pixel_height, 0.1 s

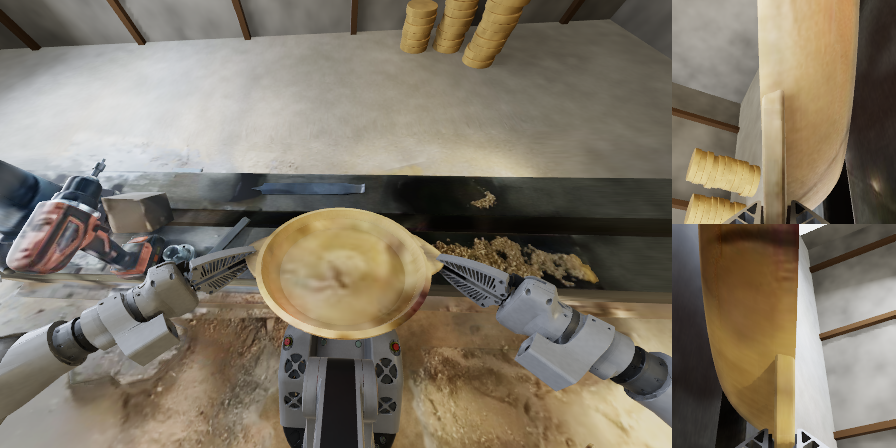R 211 411 118, -70 28 65, 3 -90 43, 10. L -192 407 137, 76 27 59, 0 90 -43, 11. Base. Camera 563, -2 89 46, 100 2 0

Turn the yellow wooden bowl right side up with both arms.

R438260129514504495490 L255253132515496504489 B500500500
